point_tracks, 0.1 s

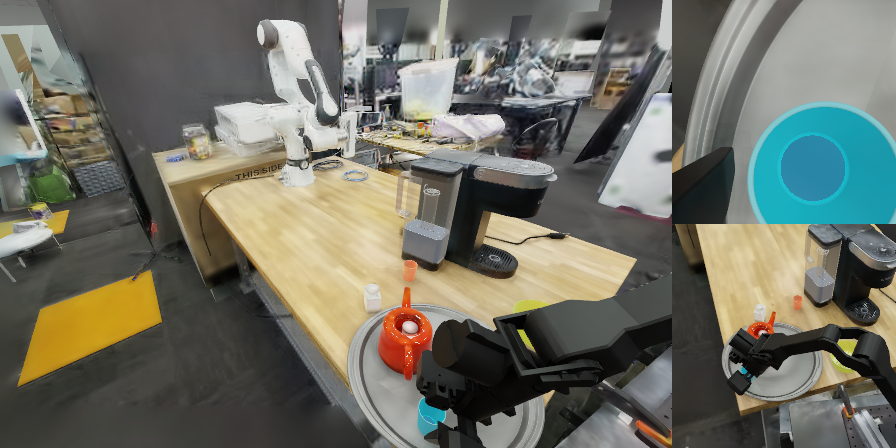R 154 308 432, -41 71 57, 29 -49 82, 58. Camera 528, -4 -87 -50
0: (486.0, 388.7, 0.364)
1: (431.8, 444.1, 0.400)
2: (431.7, 391.5, 0.464)

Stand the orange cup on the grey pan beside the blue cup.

0: (500.3, 380.7, 0.352)
1: (442.7, 438.0, 0.389)
2: (441.3, 385.2, 0.453)
